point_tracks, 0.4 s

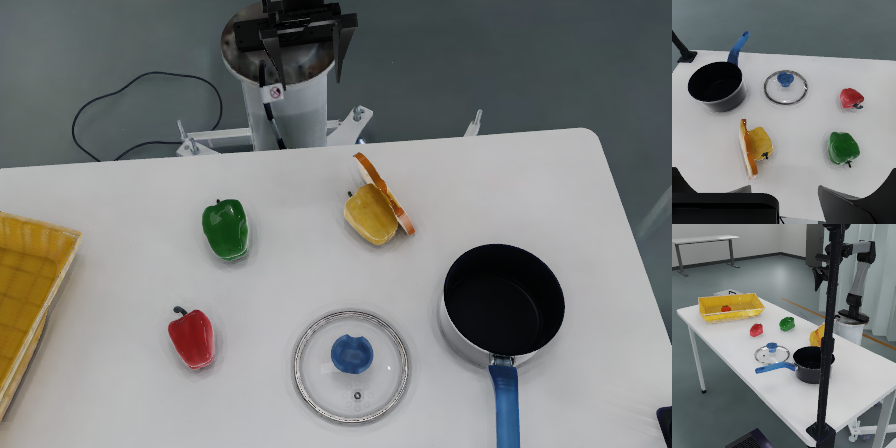R -36 -207 946, 13 97 21, -98 16 -9, 74. Camera 971, 1 -48 -87
0: (298.3, -8.9, 0.921)
1: (342.9, 74.3, 0.951)
2: (277.9, 83.2, 0.942)

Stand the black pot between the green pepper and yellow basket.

0: (325.0, 8.5, 0.921)
1: (367.1, 92.4, 0.945)
2: (301.9, 99.4, 0.953)
